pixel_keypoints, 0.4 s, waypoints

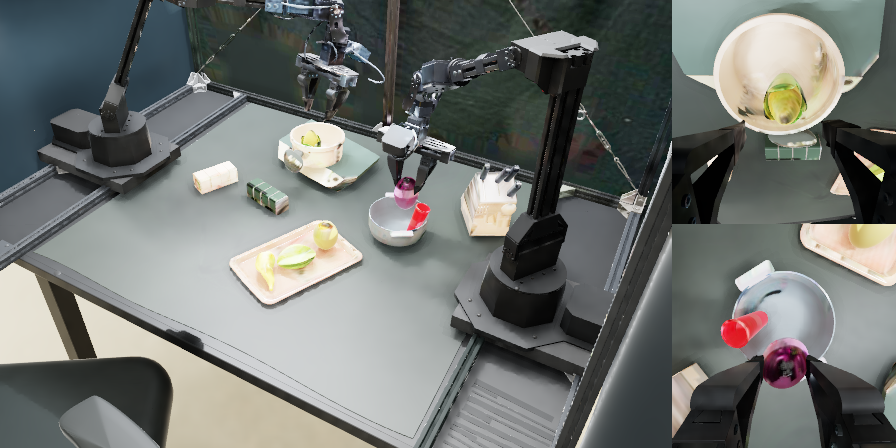R 140 -69 1229, -14 89 44, -86 -33 38, 33. L -40 -246 1357, -18 87 45, 71 43 -56, 54. Camera 803, 0 -78 -62

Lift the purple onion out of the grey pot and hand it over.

R585346488576437494567432484 L491250500495342499469323501
